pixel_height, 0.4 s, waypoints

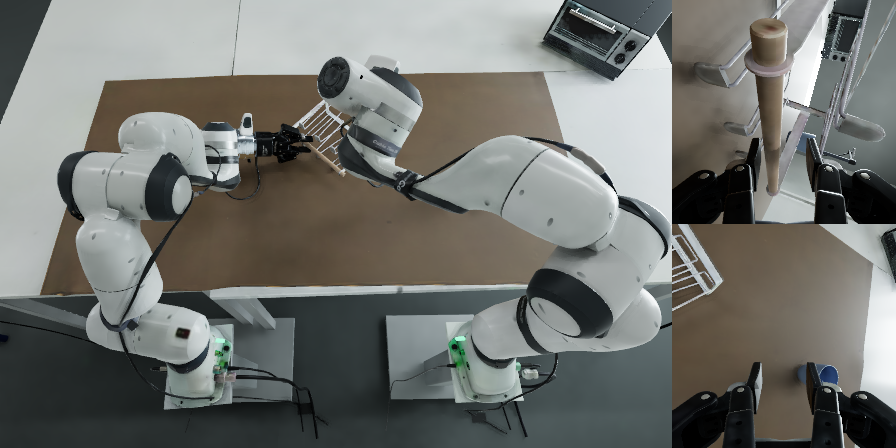R 145 762 624, 45 80 39, 83 -54 15, 39. L -100 1002 728, 94 27 19, 22 -94 24, 39. Camera 1074, -1 91 41, 100 1 0

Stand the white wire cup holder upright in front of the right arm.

R374122294501494492499 L287148106512508509501
